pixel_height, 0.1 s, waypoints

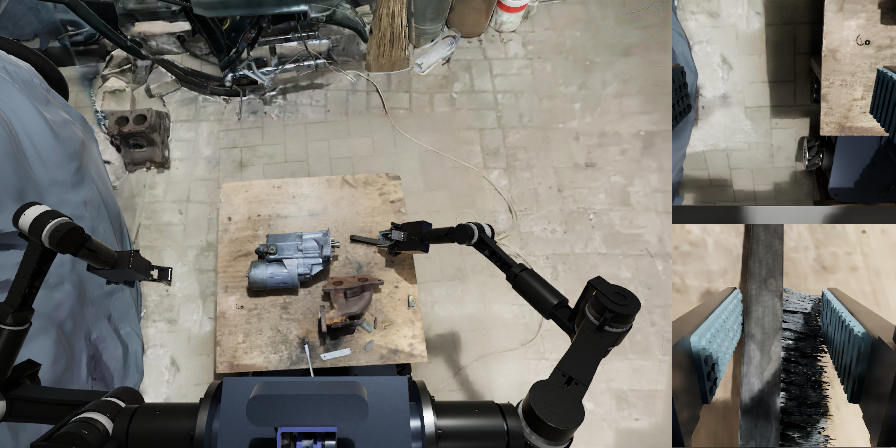R 137 1315 467, -54 81 24, 18 -17 97, 40. L -489 1025 251, 0 100 1, 100 0 5, 84. Camera 1346, -2 93 37, 100 2 0

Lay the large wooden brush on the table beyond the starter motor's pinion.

R383240029500501500516 L152283321
